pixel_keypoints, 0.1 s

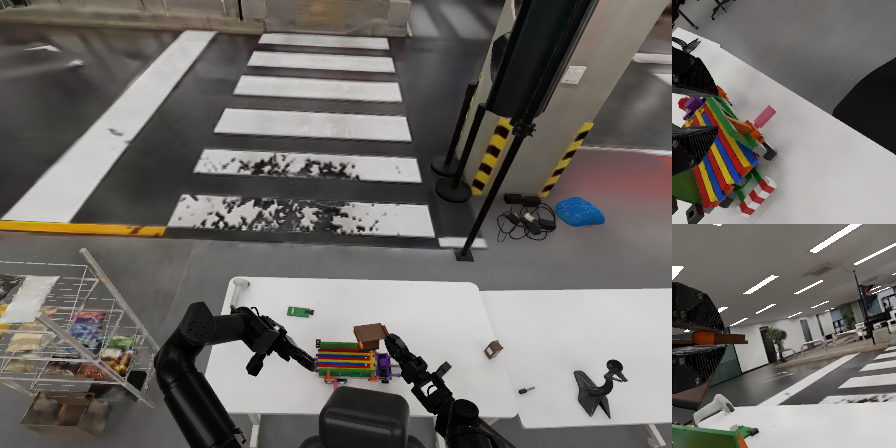R 192 413 1229, -55 -60 58, -27 78 56, 11. L -83 494 1207, 65 62 43, -43 -17 89, 28. Camera 1398, 3 -69 -72

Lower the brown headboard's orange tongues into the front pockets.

R572721491549676485547680480 L451685497473705490477712498
